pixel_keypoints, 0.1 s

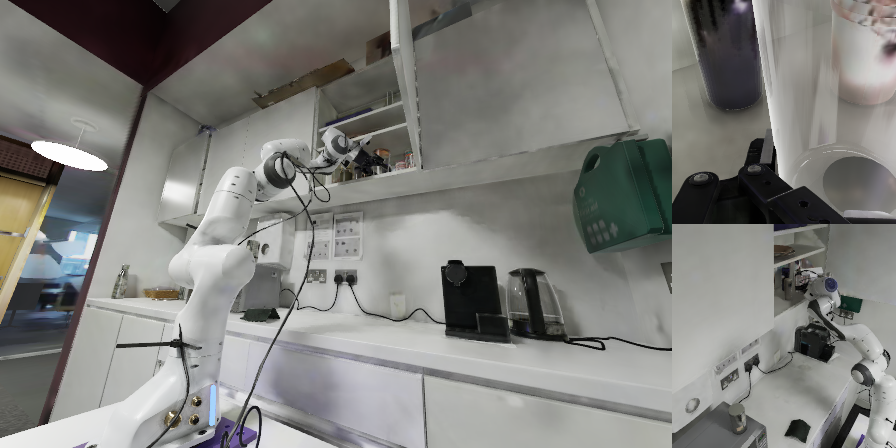R 232 -262 1184, 82 48 31, 45 -22 -86, 79. Camera 545, 4 -96 26

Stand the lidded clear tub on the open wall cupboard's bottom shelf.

R529406498544429484551421513
